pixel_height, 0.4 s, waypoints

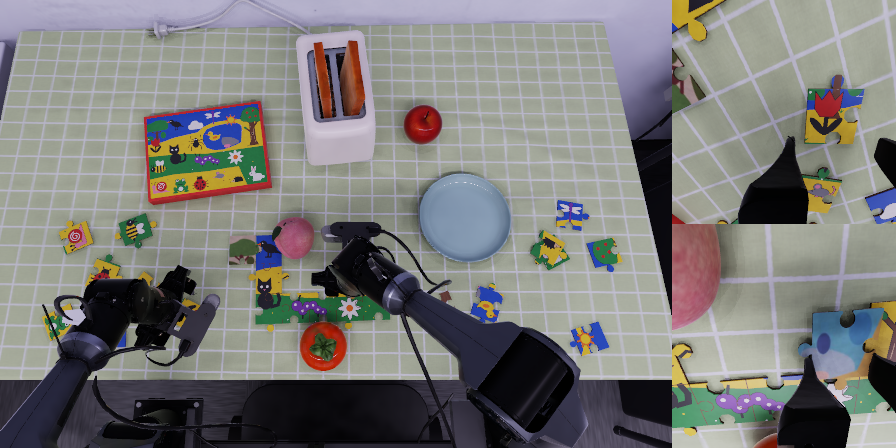R 32 833 95, 1 100 -4, 100 -1 -2, 47. L -286 814 47, 0 100 0, -41 0 -91, 68. Camera 848, 0 97 25, 100 0 0

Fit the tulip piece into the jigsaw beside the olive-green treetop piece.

R350283022503499502493 L178310033501501500501
